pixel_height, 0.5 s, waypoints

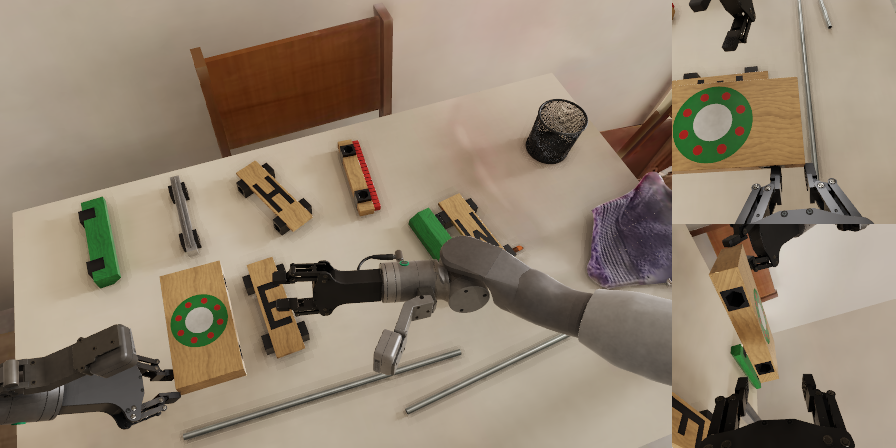R -74 668 303, -100 -1 -8, -1 -97 26, 52. L -216 684 177, 69 69 23, 32 -1 -95, 23. Camera 811, 0 85 53, 100 0 0

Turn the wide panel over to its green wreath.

R319274144456540496499 L150391074499497501477
